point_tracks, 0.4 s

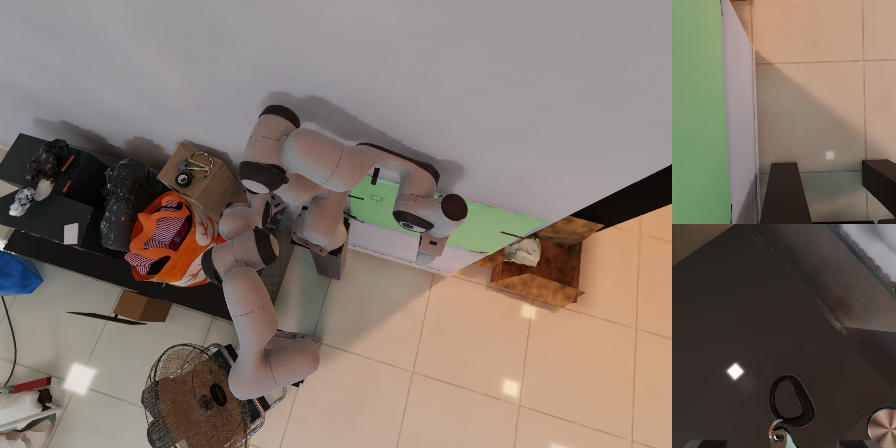R -326 -31 1583, -6 39 92, 85 -46 25, 44. L 284 39 1102, -1 28 96, -29 92 -27, 78. Camera 1561, 0 -29 -96
0: (261.6, 205.8, 1.473)
1: (258.9, 220.4, 1.575)
2: (271.4, 214.2, 1.591)
10: (435.4, 225.8, 0.987)
11: (421.4, 250.6, 1.089)
12: (428.0, 222.1, 1.116)

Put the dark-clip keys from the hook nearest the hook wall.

0: (264.6, 207.8, 1.427)
1: (261.5, 222.9, 1.529)
2: (274.6, 216.2, 1.545)
